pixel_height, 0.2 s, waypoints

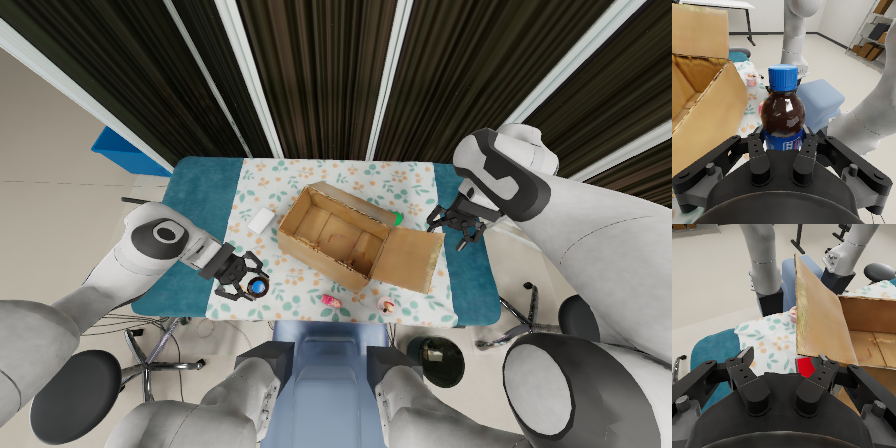R 329 610 182, -27 77 -58, -91 0 42, 85. L -221 631 51, 65 62 -44, -48 -11 -87, 53. Camera 842, 1 93 36, 100 -1 0

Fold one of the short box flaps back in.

R439234267499500500501 L262289169497500484460
